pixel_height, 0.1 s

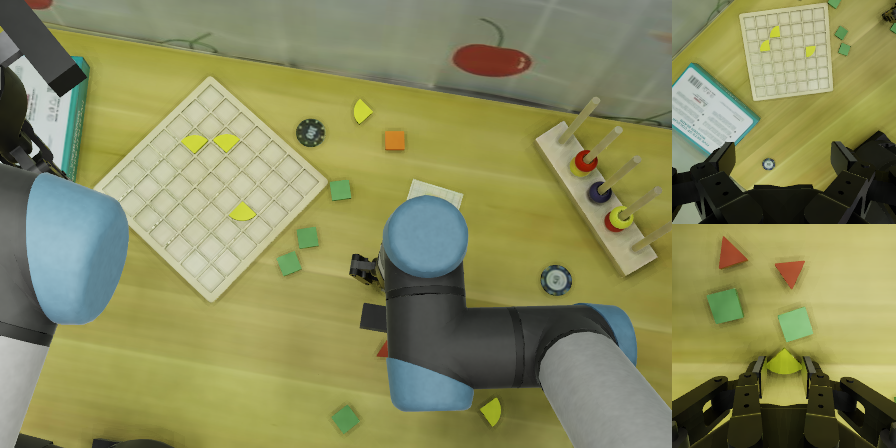R 82 991 156, 0 100 0, -99 0 17, 31. L -271 681 226, 2 100 0, 64 -1 -77, 85. Camera 1012, 0 97 23, 100 0 0

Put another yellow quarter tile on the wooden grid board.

R401282032500502500491 L035154331
